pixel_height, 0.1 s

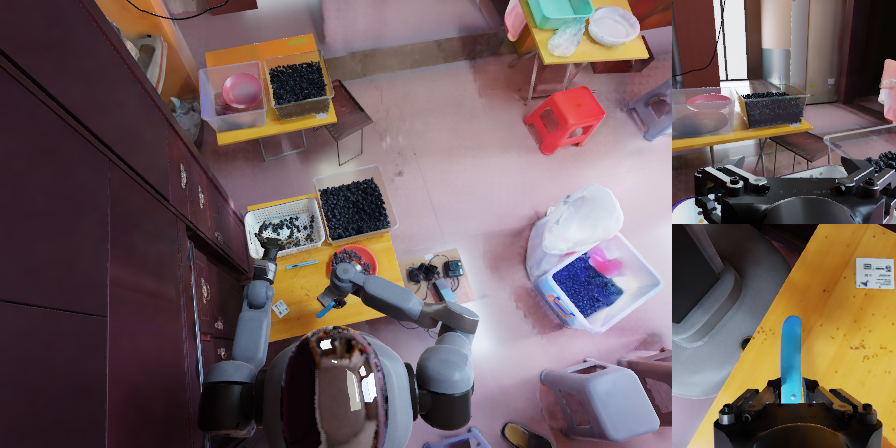R -24 1370 179, -15 98 -14, -67 0 74, 22. L -222 1231 468, 14 23 96, 99 0 -14, 103. Camera 1459, 0 94 35, 100 1 0

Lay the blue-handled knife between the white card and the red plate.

R328301094501480501478
